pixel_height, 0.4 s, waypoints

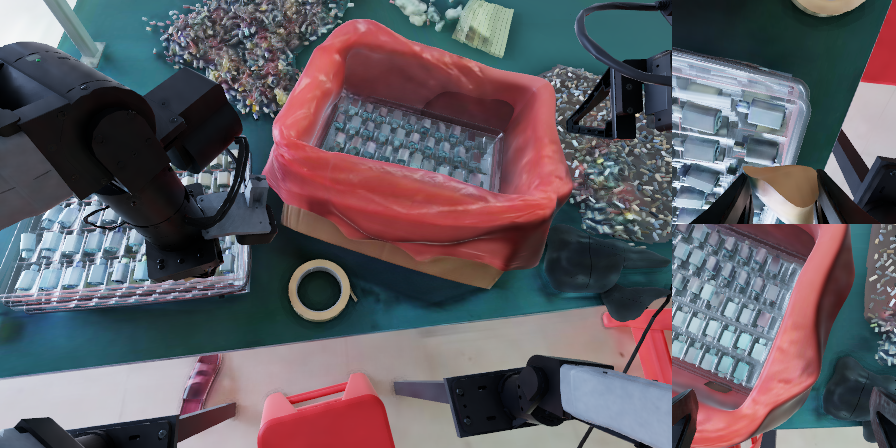R 330 238 258, -4 88 47, 99 -1 10, 98. L -150 390 141, 1 100 -2, 34 -2 -94, 37. Camera 547, 5 89 45, 100 -6 0

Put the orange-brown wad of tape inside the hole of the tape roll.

R620120310 L311271142503576499499
